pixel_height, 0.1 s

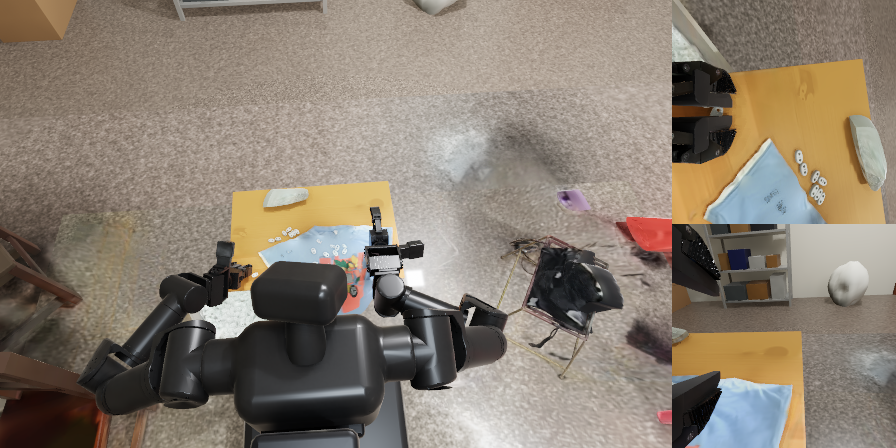R 108 1202 668, -6 48 87, 3 88 -48, 82. L -337 1303 542, 9 80 60, 99 1 -16, 10. Camera 1318, -1 88 48, 100 1 0

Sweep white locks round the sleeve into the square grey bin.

R374220119500500500500 L240277013499490500499
